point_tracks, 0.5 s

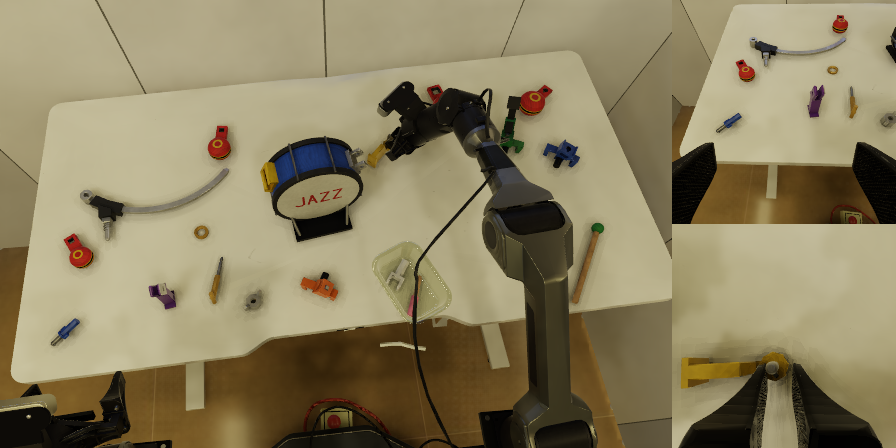R 121 -170 1008, -38 8 92, 65 -69 33, 18. L -335 213 637, -13 -47 87, 99 -13 8, 100. Camera 868, -1 -43 -90
0: (427.8, 124.9, 0.897)
1: (389.6, 146.6, 1.001)
2: (400.9, 134.8, 1.014)
10: (40.5, 474.2, 0.532)
11: (124.0, 382.0, 0.642)
12: (28.4, 397.0, 0.632)

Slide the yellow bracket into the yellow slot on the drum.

0: (425.4, 125.4, 0.897)
1: (389.9, 144.7, 1.004)
2: (395.7, 138.4, 1.010)
